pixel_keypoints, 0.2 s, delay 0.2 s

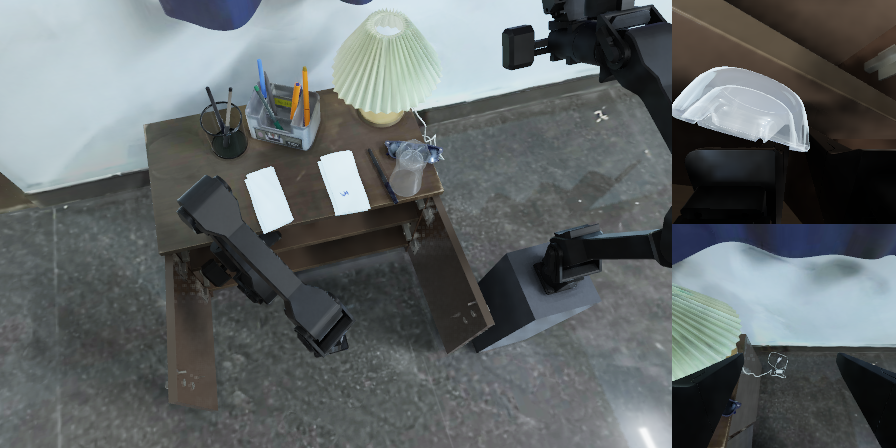R 342 -324 821, -19 -43 88, 97 -24 9, 86. L -237 34 1127, -37 -40 84, -78 63 -5, 10. Camera 900, 1 -41 -91

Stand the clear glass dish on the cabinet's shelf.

R742229500669229500726211500 L411557501390533500410509501
